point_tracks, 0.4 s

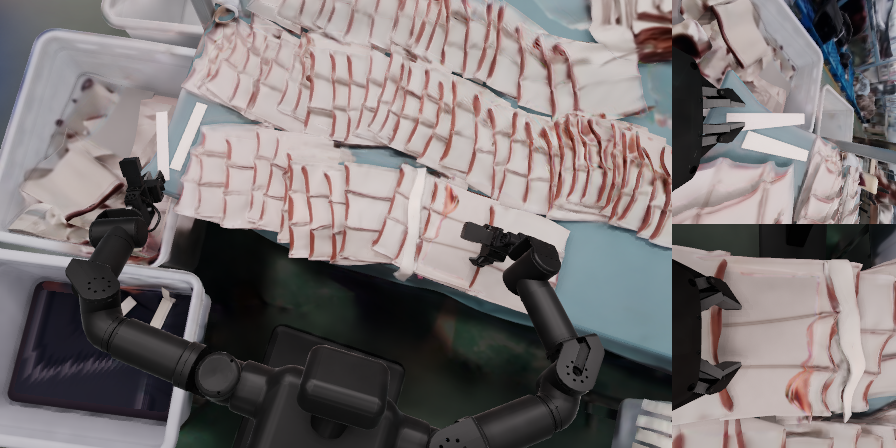R 412 63 1430, -22 5 97, 33 -94 12, 80. L -546 -143 1478, -8 -53 84, 99 -11 3, 24. Camera 1454, 0 -22 -98
0: (500.1, 245.6, 1.313)
1: (472.5, 261.9, 1.424)
2: (482.5, 229.6, 1.436)
10: (144.7, 195.9, 1.377)
11: (161.8, 175.7, 1.479)
12: (147.1, 177.4, 1.478)

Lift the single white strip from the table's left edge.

0: (518.7, 254.9, 1.317)
1: (492.4, 272.4, 1.428)
2: (500.5, 239.7, 1.441)
10: (147.0, 191.0, 1.400)
11: (163.5, 171.6, 1.502)
12: (149.2, 173.1, 1.501)
